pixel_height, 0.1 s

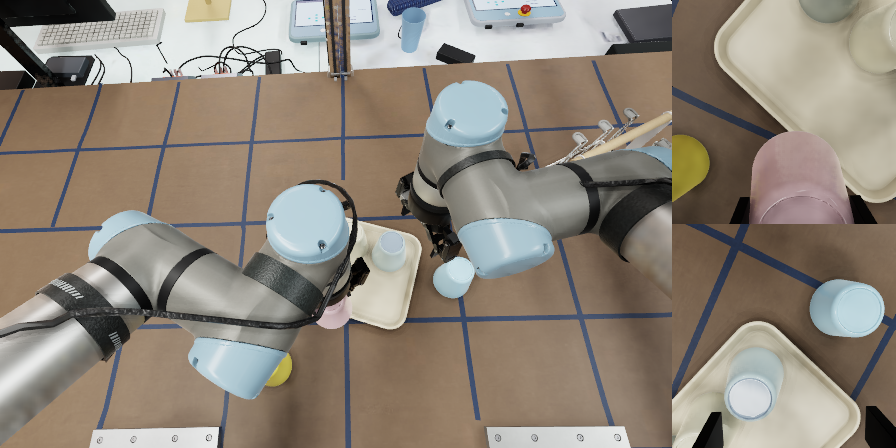R 121 612 258, 0 100 0, 47 0 -88, 88. L -43 618 142, -1 100 0, 88 0 47, 61. Camera 795, -5 91 42, 100 5 0

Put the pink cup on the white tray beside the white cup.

R433239178500500500499 L331290171500500500460
